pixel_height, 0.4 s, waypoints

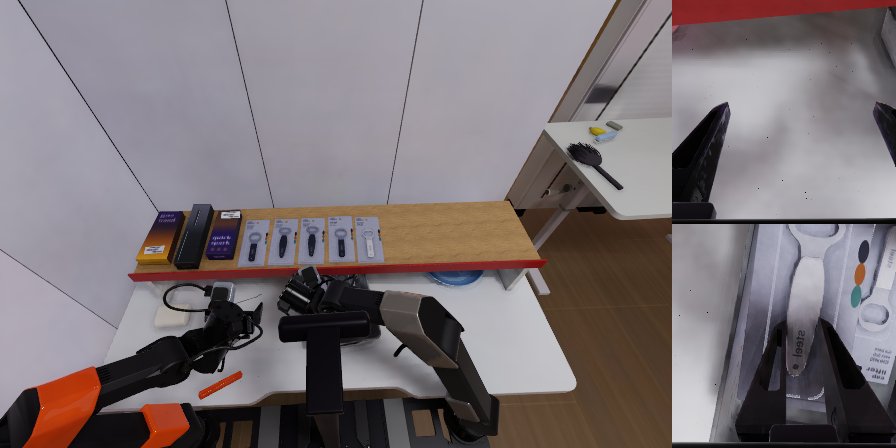R -52 755 364, -13 83 55, 92 -10 37, 19. L -239 701 333, 4 58 81, 100 0 -5, 92. Camera 840, -1 77 64, 100 1 0

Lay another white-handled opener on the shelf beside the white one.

R371328133502503506481 L242305139500500500501
